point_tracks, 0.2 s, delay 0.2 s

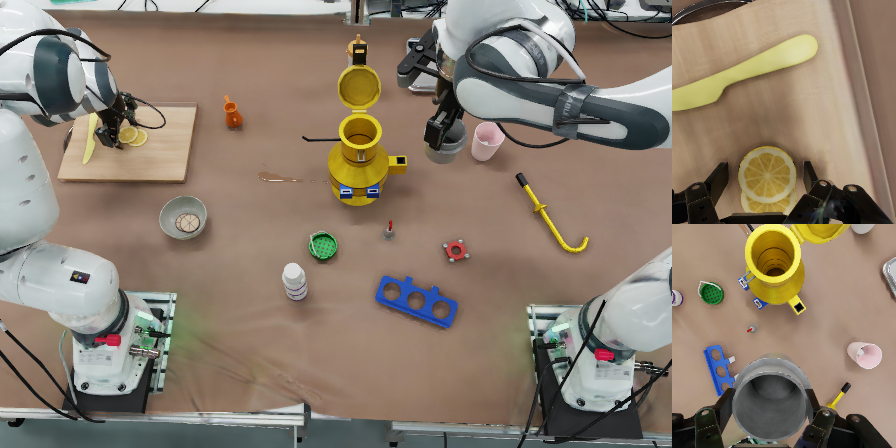R 209 -173 967, 2 44 90, 58 -74 35, 70. L -565 -241 1385, 0 44 90, 29 -86 43, 75. Camera 1158, -1 -44 -90
0: (458.9, 89.7, 0.859)
1: (434.3, 148.9, 0.951)
2: (458.3, 116.6, 0.983)
10: (110.3, 106.4, 1.278)
11: (135.7, 121.7, 1.406)
12: (119.6, 149.1, 1.365)

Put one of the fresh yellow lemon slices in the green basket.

0: (458.8, 89.7, 0.859)
1: (439.7, 141.5, 0.958)
2: (453.0, 123.6, 0.976)
10: (110.7, 106.4, 1.277)
11: (136.6, 121.4, 1.404)
12: (120.5, 149.0, 1.365)
